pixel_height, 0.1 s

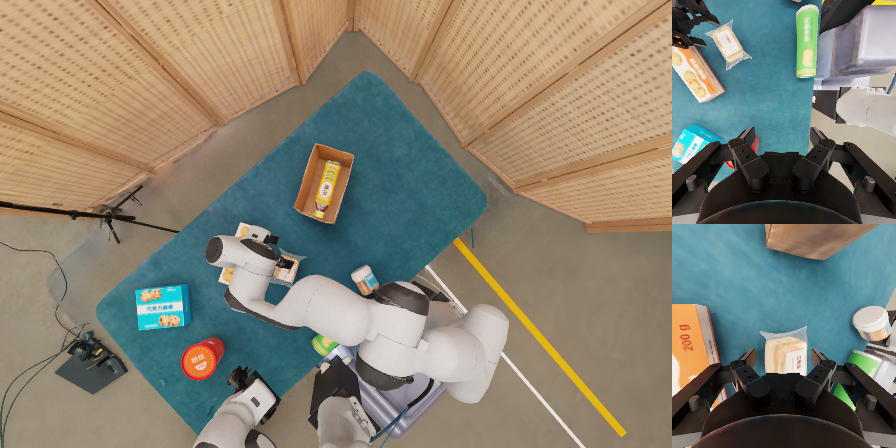R -190 1116 -70, 37 92 -13, 86 -39 -32, 85. L -211 893 -395, 3 100 -2, 67 -3 -74, 85. Camera 1191, 0 100 5, 100 0 0

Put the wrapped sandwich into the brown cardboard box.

R286260053500500500501
